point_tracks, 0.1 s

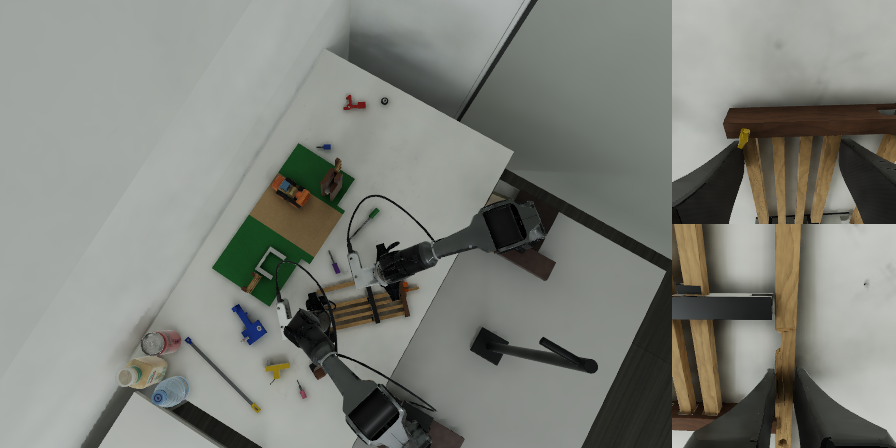R 131 132 1419, 1 16 99, -24 -96 16, 11. L -25 244 1398, 22 9 97, -21 -97 14, 65. Camera 1440, 0 -17 -99
0: (390.2, 271.5, 1.301)
1: (387.8, 280.6, 1.417)
2: (384.8, 268.9, 1.422)
10: (314.2, 323.3, 1.282)
11: (322.9, 302.9, 1.404)
12: (329.8, 335.8, 1.392)

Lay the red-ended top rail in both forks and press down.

0: (390.6, 273.1, 1.300)
1: (387.7, 280.1, 1.417)
2: (385.7, 272.6, 1.420)
10: (314.9, 322.8, 1.282)
11: (325.8, 310.6, 1.402)
12: (329.6, 327.9, 1.395)
